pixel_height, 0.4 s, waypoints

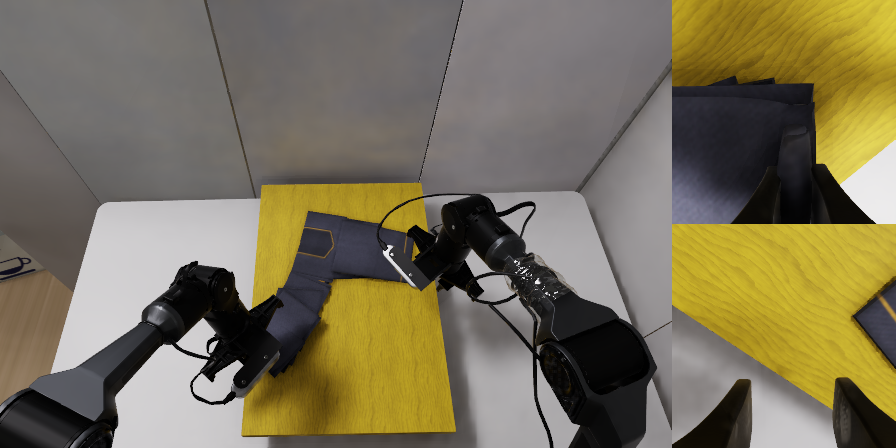R 183 800 378, -5 100 2, -63 -5 77, 33. L -133 808 236, 21 97 -15, -64 2 -77, 12. Camera 941, 0 85 53, 100 0 0

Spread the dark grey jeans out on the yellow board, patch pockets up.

R434279140500500500499 L251357131500500503488
